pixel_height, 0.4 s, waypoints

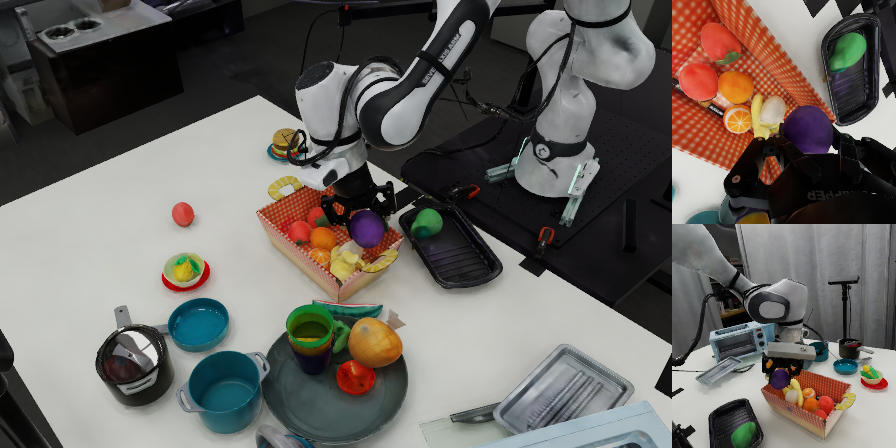R 69 760 814, 29 95 -4, 95 -30 -3, 66. Camera 878, 0 67 74, 100 -1 0

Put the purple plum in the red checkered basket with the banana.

R367240091499500500460
